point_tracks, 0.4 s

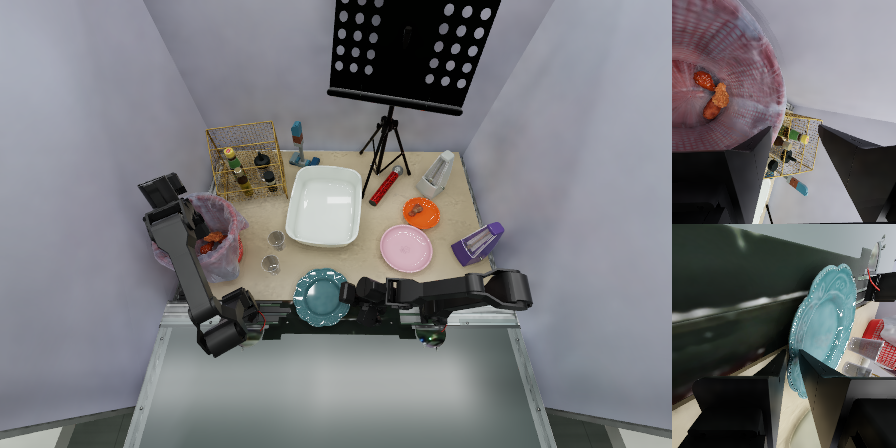R 45 261 910, -62 28 73, -77 -40 -50, 11. L -436 -63 772, -38 -31 87, -30 -85 -43, 53. Camera 950, 0 -48 -88
0: (374.8, 297.4, 0.823)
1: (352.6, 301.4, 0.918)
2: (345.8, 299.1, 0.902)
10: (180.5, 213.7, 0.667)
11: (178.8, 190.9, 0.756)
12: (192.5, 213.2, 0.787)

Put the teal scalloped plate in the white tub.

0: (372.3, 292.3, 0.777)
1: (348.2, 296.8, 0.870)
2: (343.6, 295.1, 0.860)
10: (180.6, 213.8, 0.667)
11: (178.9, 191.0, 0.756)
12: (192.6, 213.3, 0.788)
